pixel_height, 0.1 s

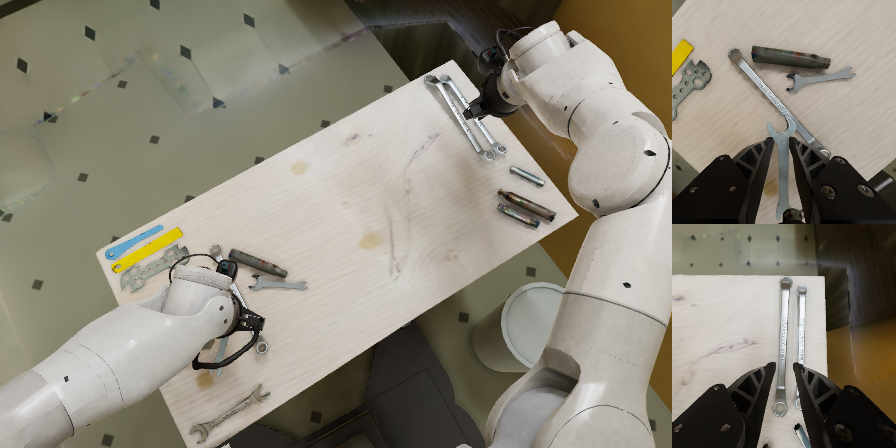R 290 883 540, -15 96 25, 85 0 52, 24. L -192 901 135, -1 99 11, 97 3 -23, 18. Camera 972, 0 95 33, 100 0 0

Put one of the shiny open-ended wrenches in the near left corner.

R479114089500500500501 L228340070498526500482
